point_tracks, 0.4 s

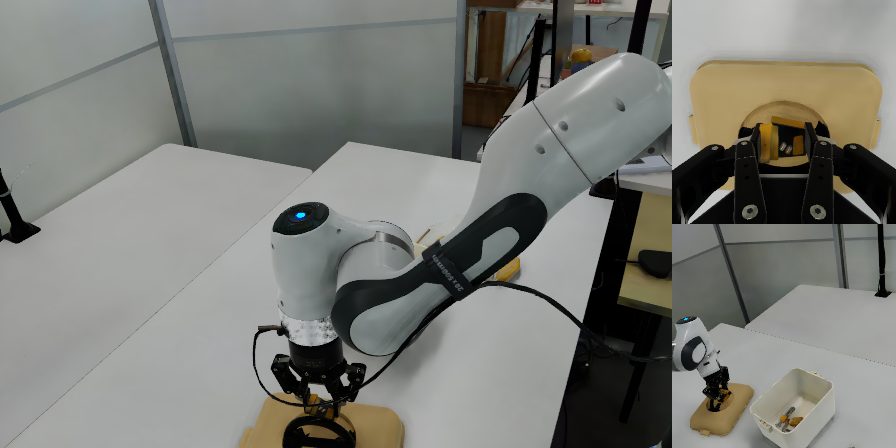R -21 279 863, 6 83 55, 98 7 -20, 43. Camera 787, -7 -83 -55
0: (316.5, 350.8, 0.797)
1: (302.4, 403.5, 0.870)
2: (342.7, 409.2, 0.857)

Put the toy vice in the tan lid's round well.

0: (316.5, 350.2, 0.799)
1: (315.1, 404.7, 0.867)
2: (329.7, 406.7, 0.863)
